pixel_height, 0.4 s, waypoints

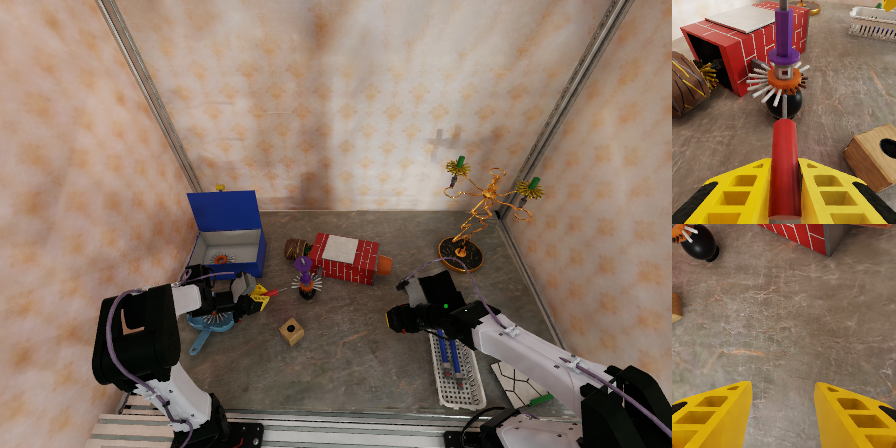R 154 720 349, -47 79 39, 86 33 38, 40. L -214 739 420, 85 38 36, 39 0 -92, 15. Camera 823, -1 72 69, 100 1 0

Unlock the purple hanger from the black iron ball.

R377302115531494510501 L265296085500501500485
